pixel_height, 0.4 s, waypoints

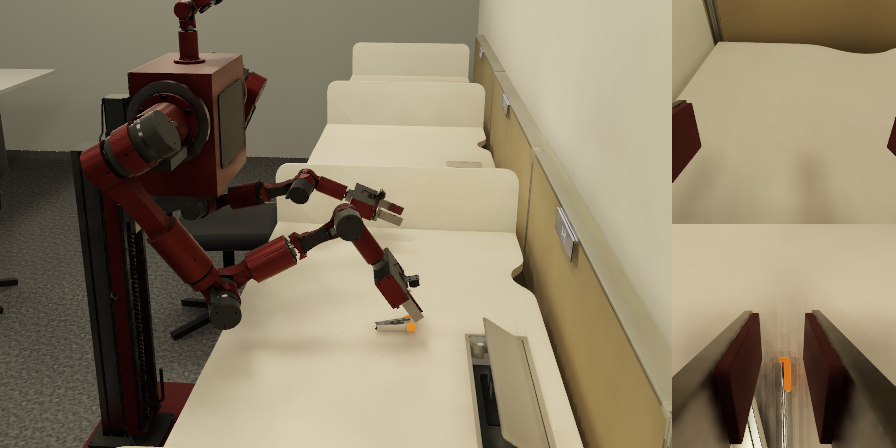R 185 824 1658, 57 82 0, -1 0 -100, 20. L 180 772 2187, 93 36 -11, -11 -2 -99, 92. Camera 871, 0 34 94, 100 0 0

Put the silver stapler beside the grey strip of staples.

R413321026500499500498 L398215099500500500500
